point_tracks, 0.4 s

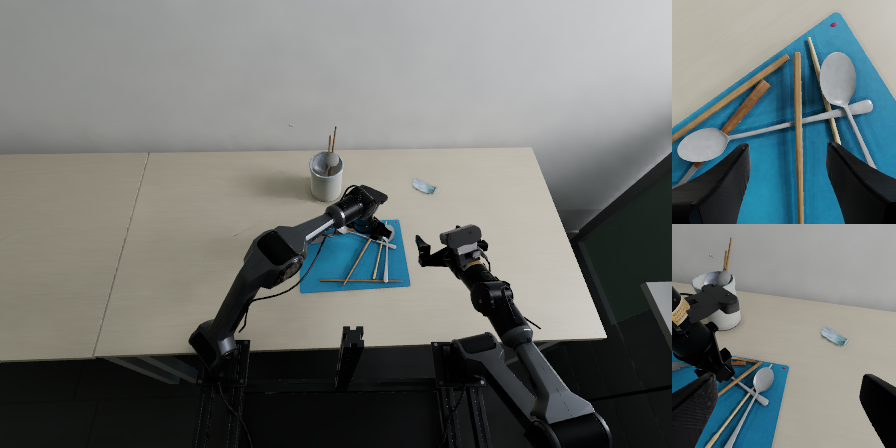R 253 29 919, -24 -53 81, 97 -22 15, 100. L 90 18 1113, 15 31 94, 86 42 -28, 55. Camera 1046, 2 -51 -86
0: (464.9, 266.5, 0.822)
1: (416.5, 241.4, 0.910)
2: (461.8, 230.6, 0.928)
10: (362.9, 216.9, 1.000)
11: (377.5, 235.6, 1.102)
12: (355.2, 224.8, 1.123)

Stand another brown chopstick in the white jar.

0: (465.0, 266.7, 0.822)
1: (416.6, 241.4, 0.910)
2: (461.9, 230.7, 0.928)
10: (366.9, 222.5, 1.011)
11: (378.1, 243.4, 1.112)
12: (355.8, 232.3, 1.131)
